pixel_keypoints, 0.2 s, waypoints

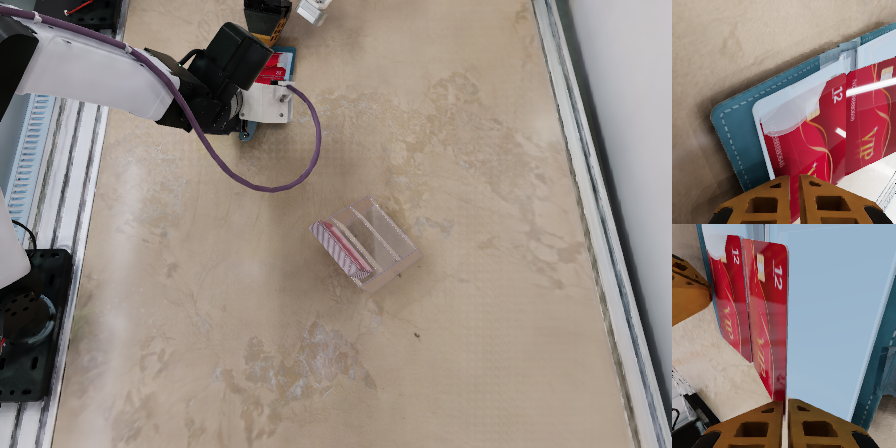R -160 -200 896, -2 -30 95, -6 95 30, 0. L -119 -293 960, -18 90 39, -19 36 -91, 0. Camera 753, 1 -44 -90

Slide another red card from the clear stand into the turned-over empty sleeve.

R380320496394299497394319497 L436133519424239530427236529
